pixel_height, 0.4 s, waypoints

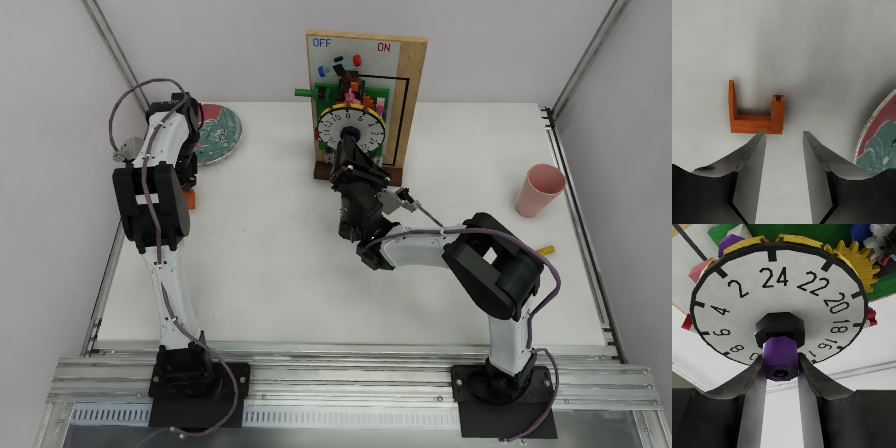R 16 713 590, 11 -1 99, -43 90 6, 26. L -385 905 637, -50 86 -1, -15 -8 98, 32. Camera 962, -1 87 50, 100 1 0

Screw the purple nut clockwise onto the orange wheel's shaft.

R349146250500500500530 L185183056498500500499
